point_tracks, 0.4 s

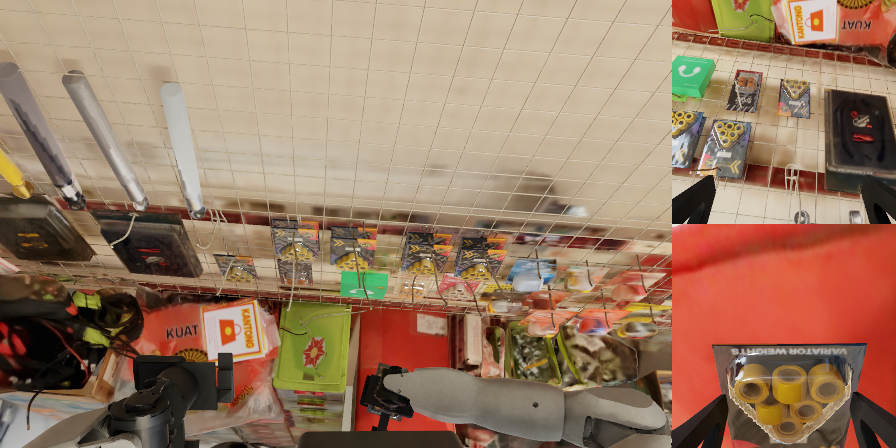R 123 418 1300, 3 43 90, -96 -24 15, 75. L -206 206 818, 5 -11 99, -100 2 5, 89. Camera 1434, 1 -49 -87
0: (390.6, 392.7, 1.192)
1: (407.4, 406.3, 1.293)
2: (368.4, 394.7, 1.307)
10: (169.7, 396.6, 0.699)
11: (161.6, 362.7, 0.821)
12: (233.8, 362.4, 0.815)

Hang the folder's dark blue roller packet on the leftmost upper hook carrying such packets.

0: (390.6, 392.5, 1.192)
1: (398.6, 404.0, 1.296)
2: (377.1, 397.6, 1.304)
